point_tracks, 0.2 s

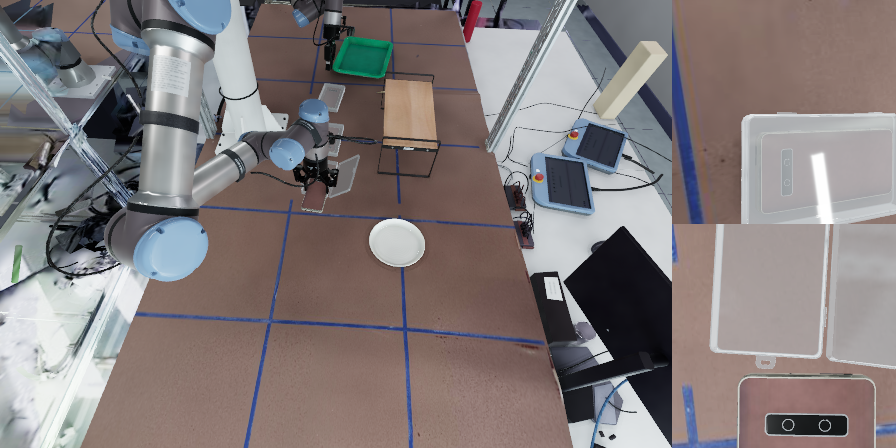R -63 -115 1123, -1 56 83, 98 16 -10, 69. L -32 -716 1551, -10 85 52, -19 50 -85, 49. Camera 991, 1 -56 -83
0: (315.5, 163.7, 1.023)
1: (304.0, 187.4, 1.127)
2: (330.1, 191.3, 1.118)
10: (331.4, 37.7, 1.488)
11: (327.4, 68.3, 1.522)
12: (330.5, 66.6, 1.580)

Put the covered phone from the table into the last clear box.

0: (317.9, 139.1, 1.083)
1: (309.4, 163.9, 1.187)
2: (329.1, 167.2, 1.178)
10: (331.3, 37.7, 1.489)
11: (327.4, 68.3, 1.522)
12: (330.5, 66.7, 1.580)
